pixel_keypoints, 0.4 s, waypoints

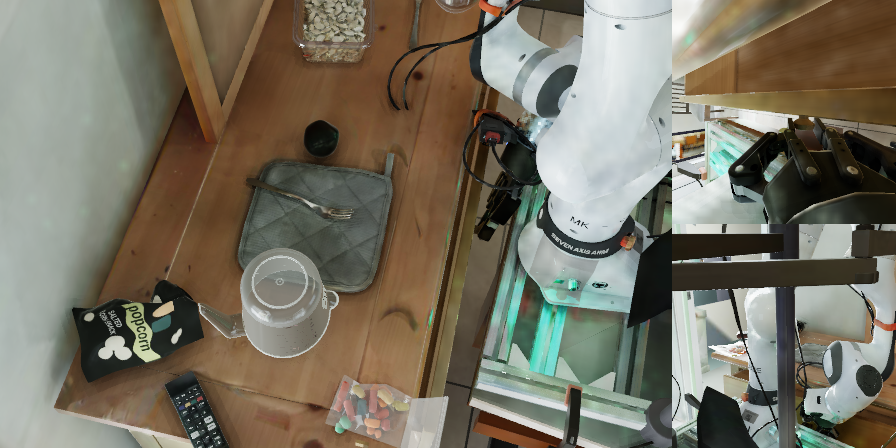R 255 8 1428, -43 83 36, 12 -35 93, 34. Camera 1122, 0 -49 -87

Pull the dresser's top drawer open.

R694420500665516510665510489
